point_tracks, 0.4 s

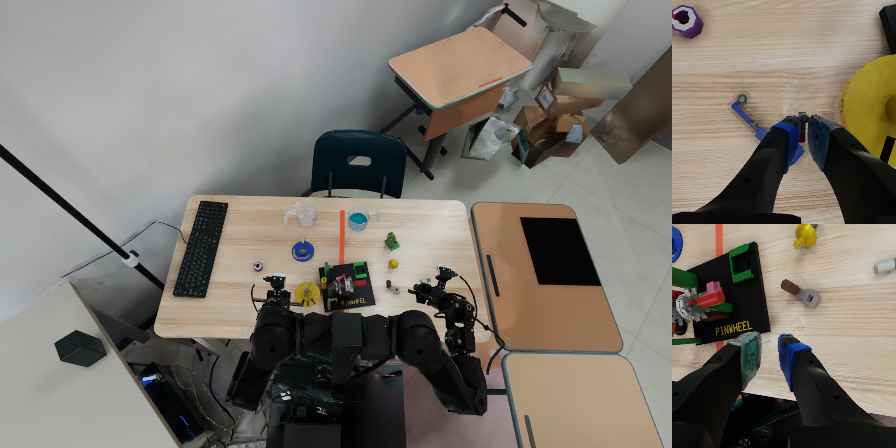R 259 202 1110, -33 -13 94, 91 24 35, 10. L -181 236 1203, 6 -17 98, 99 10 -4, 6. Camera 1268, 2 -50 -87
0: (440.7, 300.2, 0.998)
1: (413.7, 286.9, 1.105)
2: (421.5, 288.5, 1.116)
10: (275.3, 306.5, 1.085)
11: (287.0, 293.0, 1.203)
12: (279.5, 292.2, 1.204)

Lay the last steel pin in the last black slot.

0: (440.6, 300.2, 0.998)
1: (413.7, 286.9, 1.105)
2: (421.4, 288.5, 1.116)
10: (280.9, 310.1, 1.061)
11: (295.6, 297.4, 1.177)
12: (290.0, 295.7, 1.180)
